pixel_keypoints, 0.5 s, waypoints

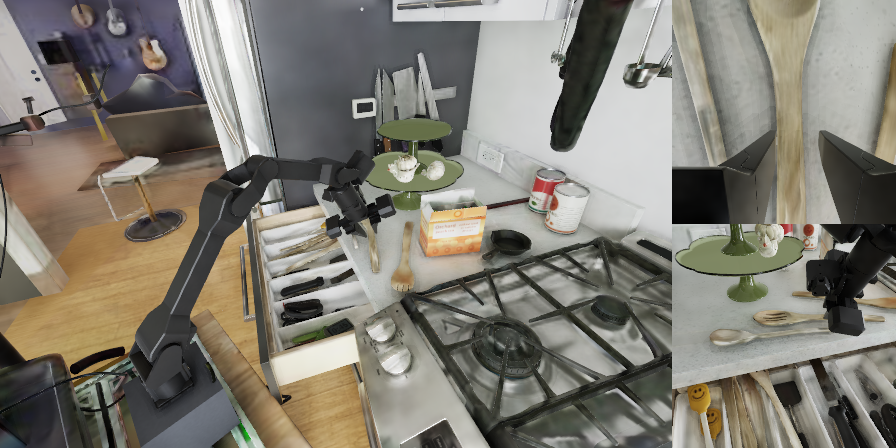R 93 22 896, 45 57 68, 89 -36 -28, 26. Camera 544, -9 -83 -54

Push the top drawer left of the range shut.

R514459481523507485541496481
